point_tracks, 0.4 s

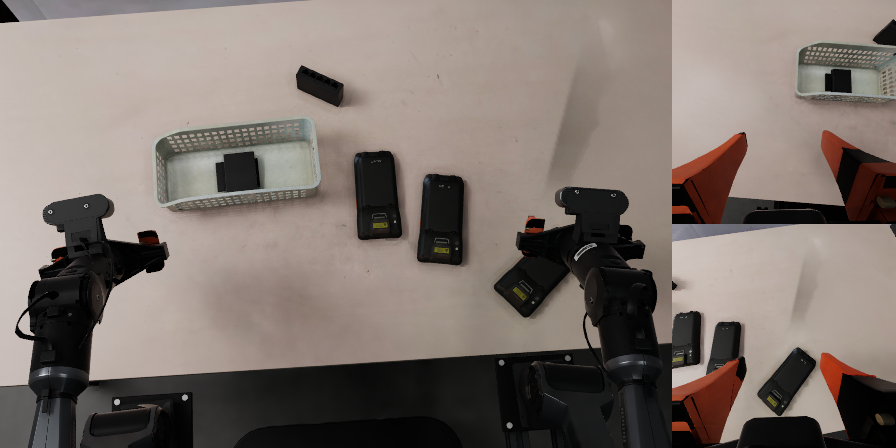R 328 4 973, 5 -33 94, 100 7 -2, 90. L -305 33 955, -5 -23 97, 98 -19 1, 89. Camera 1105, 0 -26 -96
0: (591.5, 258.4, 0.859)
1: (527.0, 224.2, 0.974)
2: (604.4, 229.9, 0.972)
10: (93.3, 273.4, 0.839)
11: (156.4, 240.4, 0.956)
12: (80.1, 254.9, 0.955)

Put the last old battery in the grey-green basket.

0: (591.3, 258.4, 0.859)
1: (526.7, 224.3, 0.974)
2: (604.3, 230.0, 0.971)
10: (86.4, 308.6, 0.841)
11: (144.8, 263.1, 0.957)
12: (66.6, 278.3, 0.951)
